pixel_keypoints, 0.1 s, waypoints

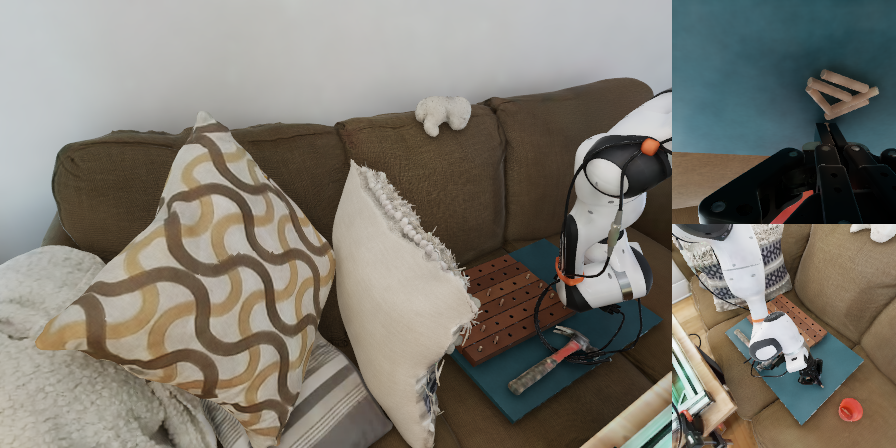R 736 171 1188, 42 46 78, -59 -51 62, 4. Camera 880, 5 -80 -60

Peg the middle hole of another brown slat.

R767538454761576458755570454
